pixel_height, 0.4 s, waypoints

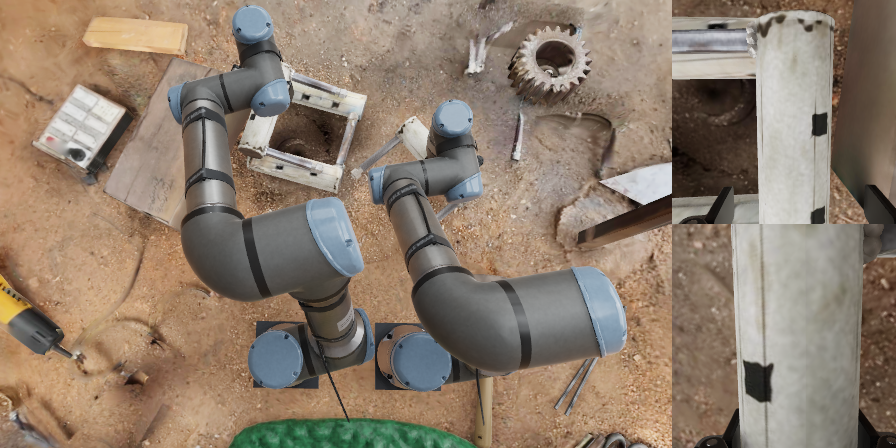R 240 1159 417, 9 99 7, -78 11 -62, 71. L -199 1083 563, -10 99 3, -95 -10 28, 87. Camera 1257, -2 98 22, 100 2 0

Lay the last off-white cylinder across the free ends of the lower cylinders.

R437161102501500500460 L258096182499497498501
